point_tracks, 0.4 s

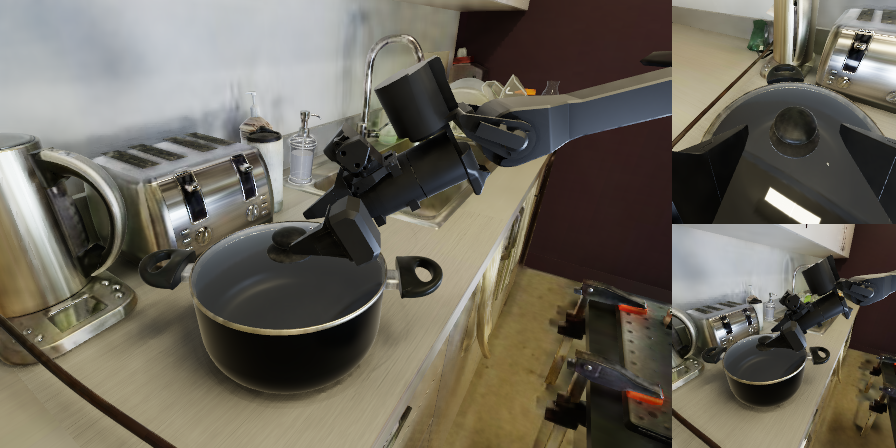R -35 6 452, -86 41 30, 10 -44 89, 86. Camera 376, 1 -89 -45
0: (396.6, 184.9, 0.416)
1: (298.7, 250.6, 0.405)
2: (313.5, 210.7, 0.499)

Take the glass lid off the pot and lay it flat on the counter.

0: (376.8, 195.7, 0.425)
1: (285.0, 250.2, 0.434)
2: (295.1, 226.8, 0.488)
